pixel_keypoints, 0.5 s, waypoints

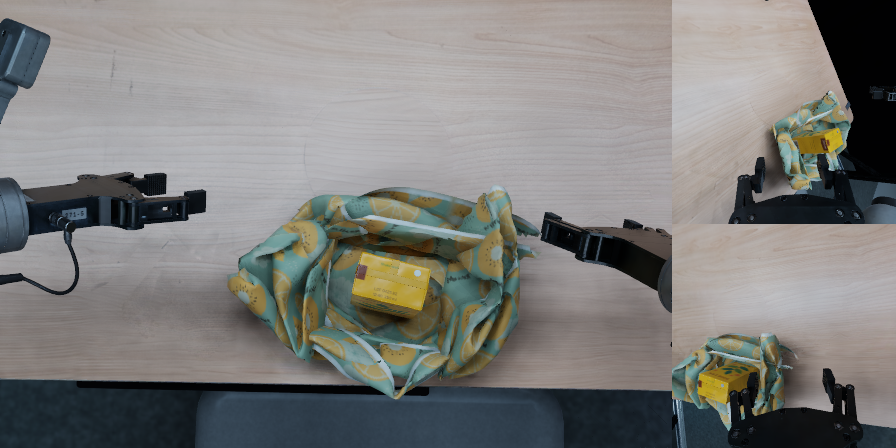R 217 5 911, -30 -26 92, 94 8 33, 70. L -141 -26 915, 77 -13 62, 63 25 -73, 57. Camera 1071, 0 -16 -99

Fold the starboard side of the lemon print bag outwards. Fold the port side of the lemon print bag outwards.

R811639529677591522762617528 L301523501429550539365531519
